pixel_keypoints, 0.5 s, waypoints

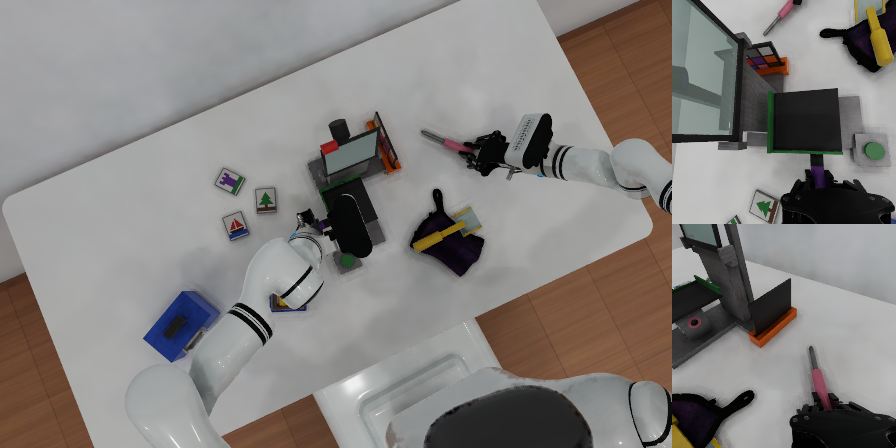R 262 -146 1094, -61 -20 77, 43 -90 11, 16. L -37 8 1020, 5 -19 98, 37 92 15, 17. Camera 1087, 1 -12 -99

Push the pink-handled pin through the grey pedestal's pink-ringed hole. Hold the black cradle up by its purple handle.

R688392475630396475634381473 L473526495483514494477495496
